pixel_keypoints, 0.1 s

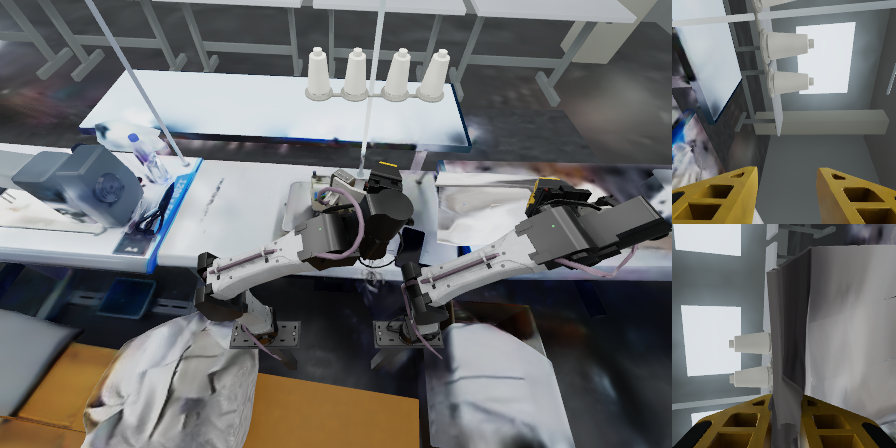R 413 -72 572, 21 -64 74, 4 76 65, 9. L 98 -100 584, 23 -76 61, 11 -60 -79, 29. Camera 929, 2 -54 -84

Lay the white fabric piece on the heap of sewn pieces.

R742517497719448495715460486 L540494505551414502544444509
